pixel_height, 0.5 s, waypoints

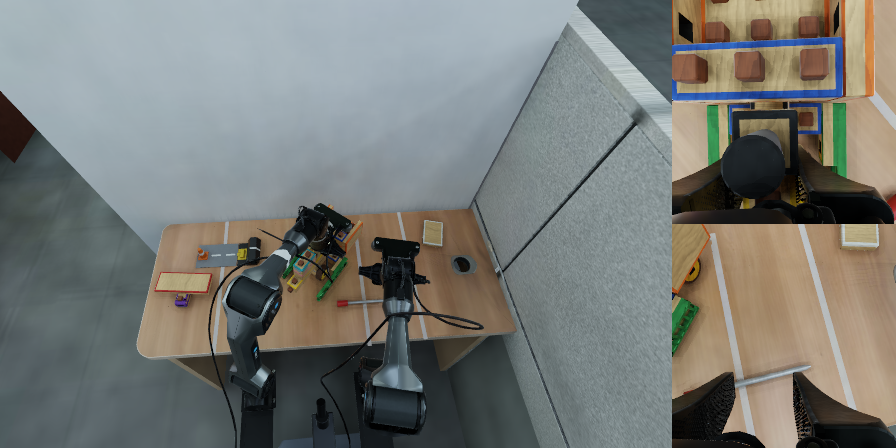R 146 859 410, 7 92 39, 99 0 -16, 42. L -35 919 534, 8 97 24, 83 7 -55, 31. Camera 1026, 0 83 56, 100 0 0

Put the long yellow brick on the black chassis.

R389276167500500500501 L323245102499500497469
